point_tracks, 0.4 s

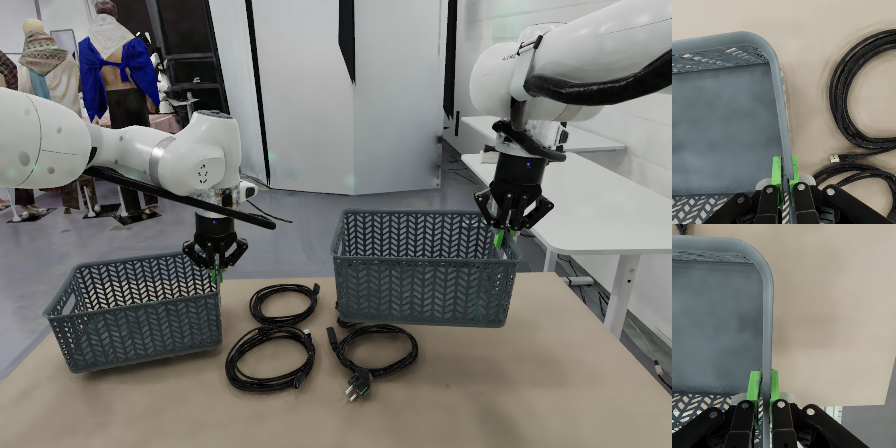R 296 30 769, -6 92 39, 99 10 -8, 5. L -252 111 923, -9 89 45, 96 -4 27, 5. Camera 569, -3 -93 -37
0: (519.0, 175.3, 0.722)
1: (496.5, 240.0, 0.770)
2: (510.8, 241.4, 0.768)
10: (215.4, 226.2, 0.869)
11: (223.3, 275.9, 0.926)
12: (211.3, 276.7, 0.920)

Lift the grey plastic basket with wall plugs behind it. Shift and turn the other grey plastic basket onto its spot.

0: (490.6, 169.4, 0.716)
1: (471.5, 235.4, 0.762)
2: (483.2, 236.3, 0.761)
10: (218.2, 227.4, 0.862)
11: (225.8, 277.3, 0.919)
12: (215.8, 277.5, 0.916)
